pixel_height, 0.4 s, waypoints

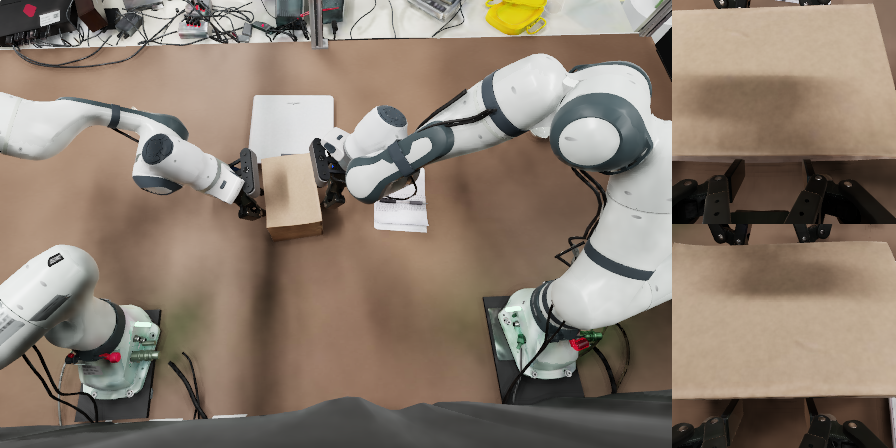R -37 976 493, -46 89 -9, -16 2 99, 61. L -195 973 468, 46 88 8, 15 1 -99, 60. Camera 1039, 0 92 39, 100 -1 0

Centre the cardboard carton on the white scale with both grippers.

R313191089501500501499 L271195095499500500501
